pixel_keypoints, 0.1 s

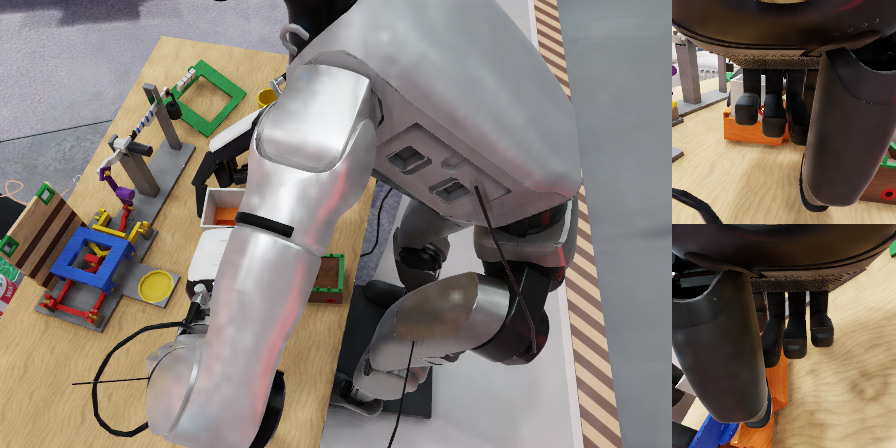R -152 -18 779, 4 99 13, -100 5 -3, 85, tips 9 63 196, -10 205 193, -14 79 131, -32 79 122, -51 87 115. L -95 74 720, 52 34 79, -11 94 -33, 89, tips -46 -63 182, -70 -209 178, -50 -79 119, -66 -78 108, -83 -83 96. Camera 879, 0 -49 -87

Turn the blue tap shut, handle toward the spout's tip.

R399368500422482499386484501t500499499i500499500m500500500 L384536504435630502448518504t500499500i500501500m500500500
